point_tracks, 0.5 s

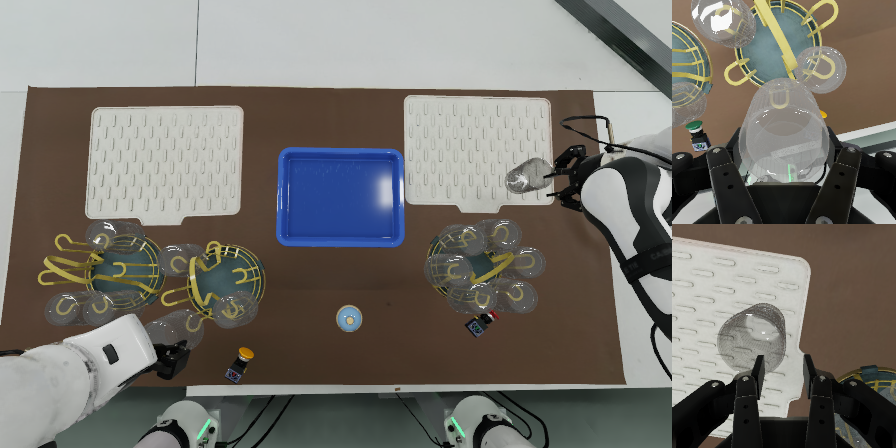R 495 -89 739, -6 5 100, 11 99 -5, 39. L -292 198 542, 1 13 99, 97 25 -4, 68. Camera 856, 2 -12 -99
0: (597.3, 174.6, 0.619)
1: (549.9, 172.6, 0.740)
2: (553.6, 198.2, 0.738)
10: (113.0, 363.0, 0.423)
11: (187.3, 348.5, 0.540)
12: (137.6, 334.7, 0.544)

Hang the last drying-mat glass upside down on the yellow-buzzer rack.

0: (593.1, 175.9, 0.629)
1: (549.0, 173.5, 0.750)
2: (552.7, 198.8, 0.748)
10: (106.1, 368.4, 0.415)
11: (169.8, 349.3, 0.534)
12: (142.1, 341.9, 0.535)
